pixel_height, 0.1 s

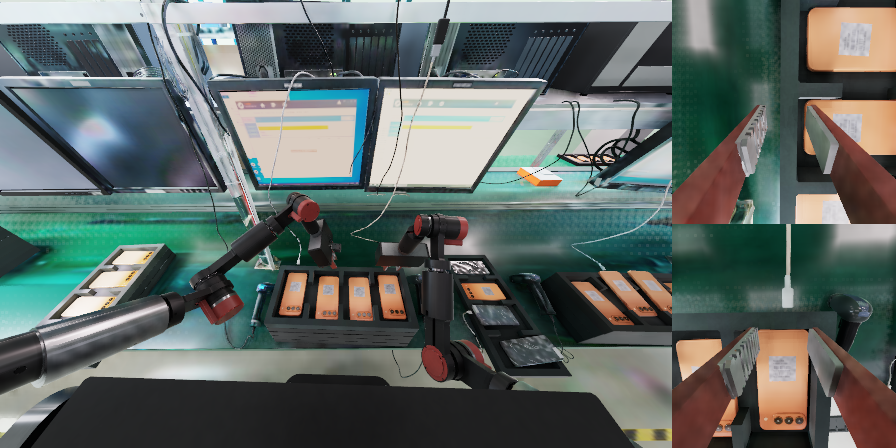R 197 578 394, 1 96 27, 100 0 -5, 39. L -12 583 423, 35 94 -2, -2 -1 -100, 32. Base. Head 0 41. Camera 789, 0 68 73, 100 1 0

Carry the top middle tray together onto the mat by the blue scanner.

R394268212495500500499 L334262206500500500499 B500500500
